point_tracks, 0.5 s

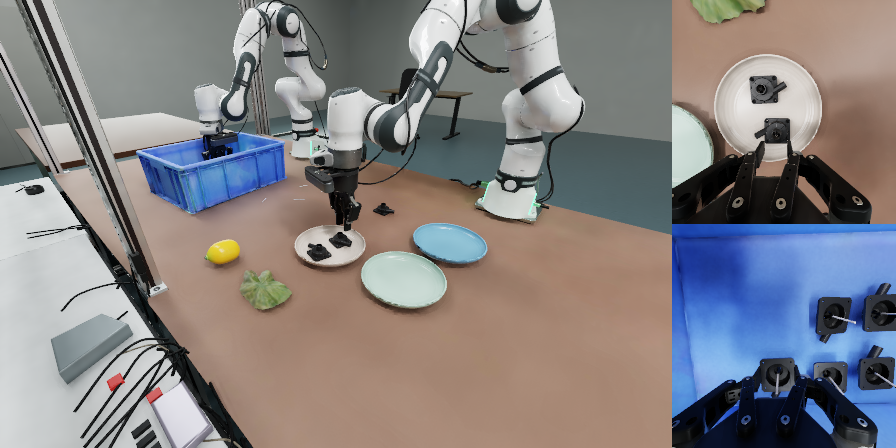R -526 -246 1330, 0 88 48, -61 38 -69, 54. L 22 0 845, 0 87 49, -50 -43 75, 40. Camera 479, 0 -87 -49
0: (216.1, 143.9, 1.272)
1: (228.2, 168.3, 1.356)
2: (213.9, 172.4, 1.304)
10: (344.1, 185.7, 0.786)
11: (338.4, 219.9, 0.868)
12: (349.1, 228.7, 0.823)

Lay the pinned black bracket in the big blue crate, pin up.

0: (214.7, 145.6, 1.277)
1: (223.4, 170.8, 1.347)
2: (216.8, 172.8, 1.324)
10: (343.8, 185.9, 0.786)
11: (338.2, 220.2, 0.868)
12: (348.8, 228.9, 0.823)
